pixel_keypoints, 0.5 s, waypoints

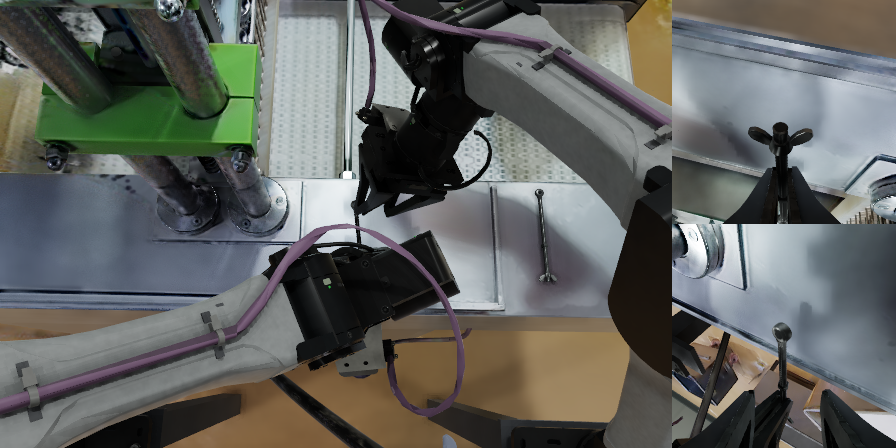R 47 -21 627, -41 59 70, 88 6 47, 34. L 29 55 632, 16 -10 98, -98 14 17, 5. Camera 696, 0 -26 -97

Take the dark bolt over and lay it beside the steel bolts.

R569411554503509550538512546 L511608501516574500533571501
